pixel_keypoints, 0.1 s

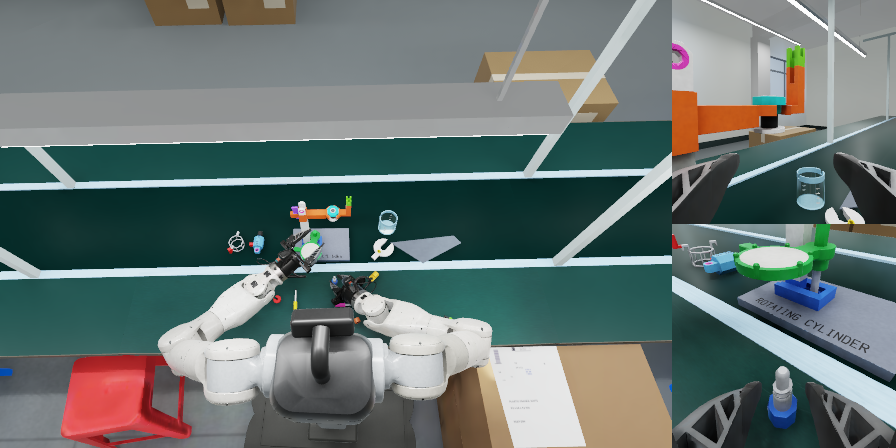R -2 215 1448, -56 -32 77, 77 -56 32, 35. L -75 54 1342, 74 -64 19, 66 65 -38, 69. Camera 1395, -1 -50 -86

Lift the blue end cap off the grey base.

R517606505497587508501581501 L453557500488537498470510501
